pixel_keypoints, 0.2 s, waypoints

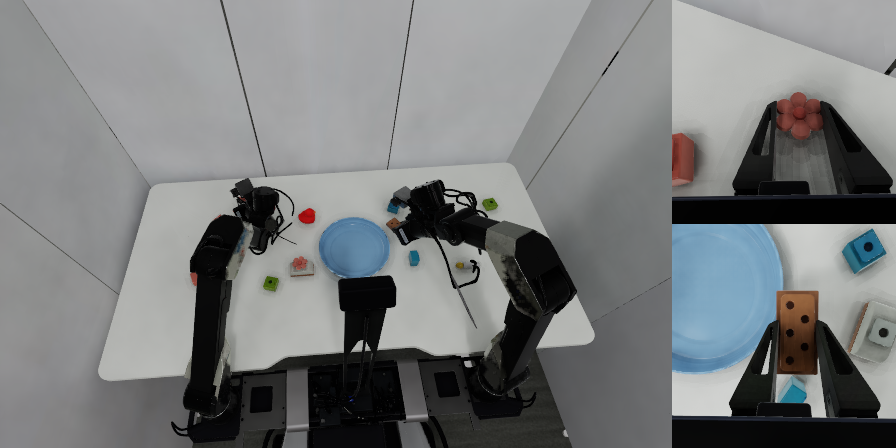R 169 8 953, -38 2 93, 79 -51 34, 31. L -278 -77 1091, -51 -45 73, 83 -47 29, 37. Camera 878, -1 -56 -83

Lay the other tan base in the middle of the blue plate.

R575509502544515503555504499 L424488500416458499403467503
